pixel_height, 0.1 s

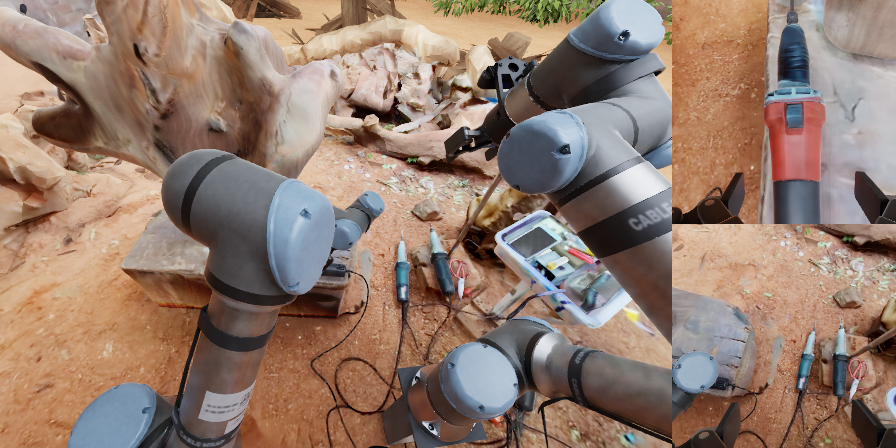R 303 346 515, -6 88 47, 99 -1 14, 88. L -23 796 558, -50 87 2, 4 0 100, 88. Camera 891, 5 74 67, 100 -6 0

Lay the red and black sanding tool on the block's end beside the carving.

L310260077500500500500
